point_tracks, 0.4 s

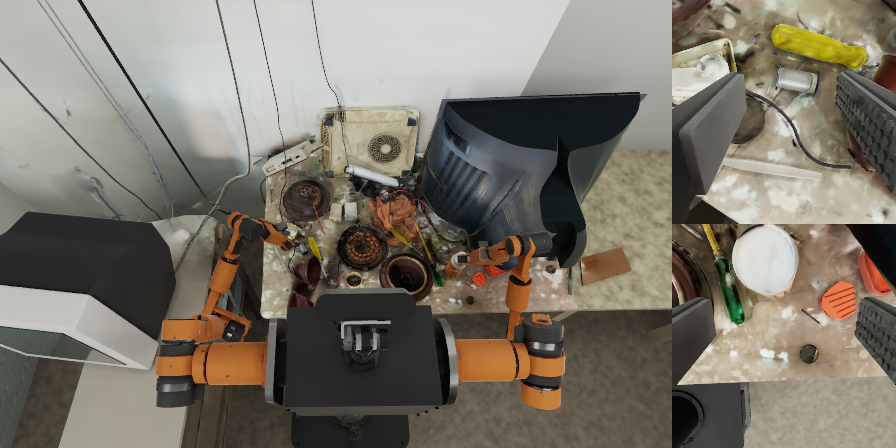R 454 129 1362, 1 22 97, 100 2 -1, 73. L -162 56 1496, 41 20 89, 60 67 -43, 49. Camera 1460, -1 -47 -88
0: (485.2, 257.8, 1.246)
1: (458.8, 262.7, 1.363)
2: (486.8, 263.2, 1.362)
10: (273.5, 233.4, 1.390)
11: (296.8, 246.0, 1.481)
12: (286.3, 233.0, 1.511)

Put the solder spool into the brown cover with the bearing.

0: (485.9, 257.7, 1.246)
1: (459.4, 262.7, 1.363)
2: (487.4, 263.2, 1.362)
10: (283.7, 235.7, 1.420)
11: (306.8, 247.4, 1.511)
12: (298.0, 232.3, 1.539)
